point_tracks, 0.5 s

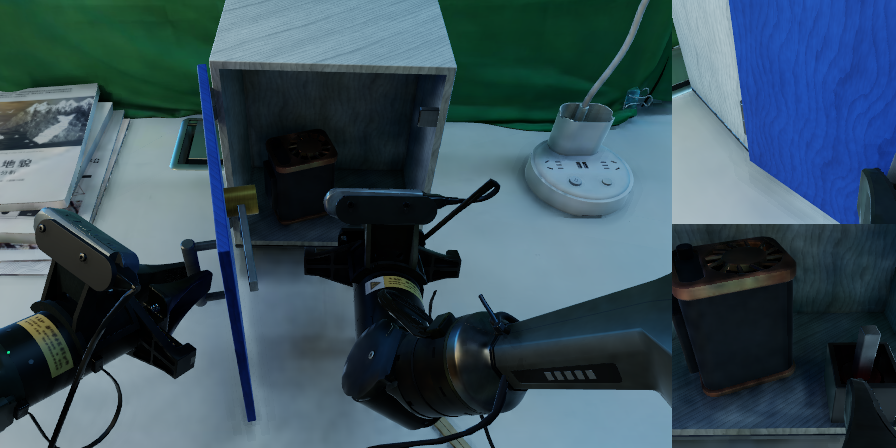R 42 2 597, -1 -48 88, 100 2 3, 31. L -130 49 508, 56 -30 77, 79 46 -40, 12. Camera 516, 3 -69 -72
0: (386.7, 292.1, 0.491)
1: (352.1, 225.0, 0.596)
2: (400.2, 226.1, 0.597)
10: (66.1, 341.5, 0.416)
11: (203.3, 288.3, 0.502)
12: (178.5, 270.4, 0.515)

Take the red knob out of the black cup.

0: (384.2, 267.1, 0.524)
1: (352.1, 207.5, 0.628)
2: (396.9, 208.5, 0.630)
10: (66.4, 341.4, 0.416)
11: (202.1, 287.2, 0.503)
12: (180.2, 271.4, 0.514)
